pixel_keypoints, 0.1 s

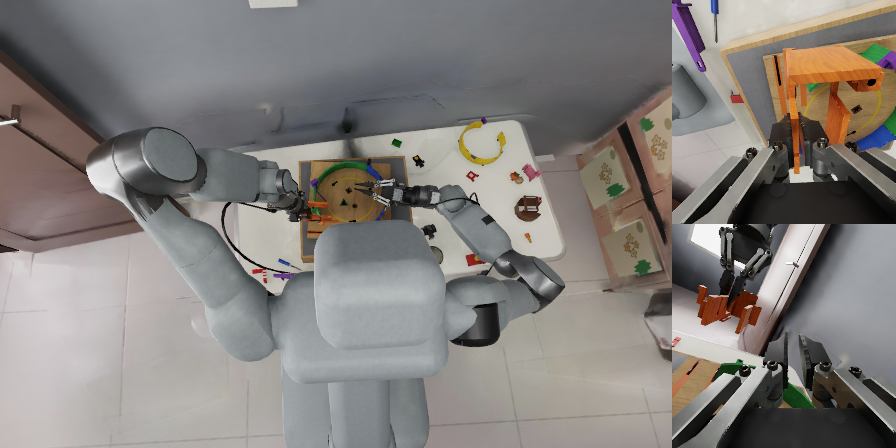R 66 -115 1142, -99 -16 -4, 17 -97 -16, 14. L -80 -24 1142, 32 26 91, 9 -97 24, 6. Camera 1316, 0 -31 -95

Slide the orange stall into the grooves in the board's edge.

R559454500520455501522435499 L457478528471493526471501527
